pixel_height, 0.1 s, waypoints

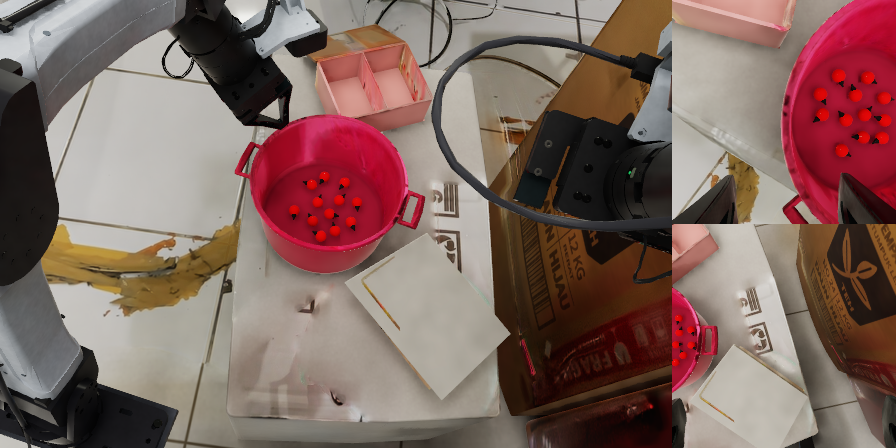R 249 397 221, 14 87 47, 95 1 -31, 98. L -23 577 413, 41 91 7, 52 -17 -84, 50. Camera 1049, 9 91 41, 100 -10 0

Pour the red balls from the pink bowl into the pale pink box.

L276112456499500501499
